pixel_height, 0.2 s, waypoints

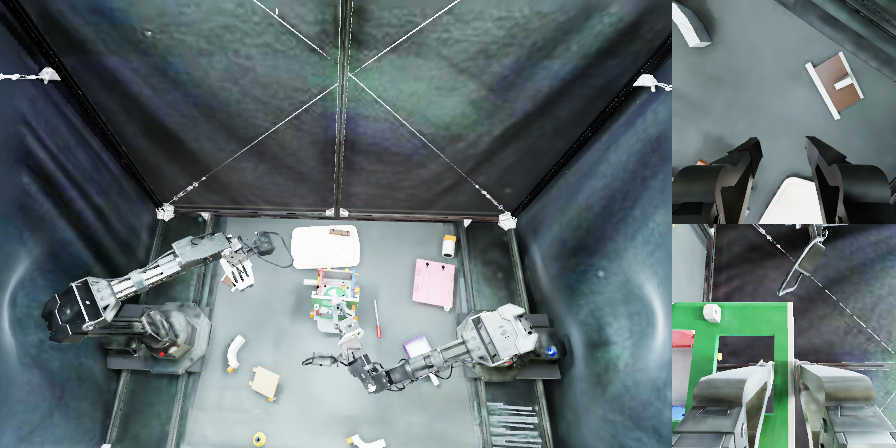R 16 996 276, -44 0 90, 1 -100 1, 15. L -246 1073 365, 3 100 1, -49 1 87, 33. Camera 1254, 2 90 44, 100 -2 0

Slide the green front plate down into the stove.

R335300250501500498485 L240277171499501504502
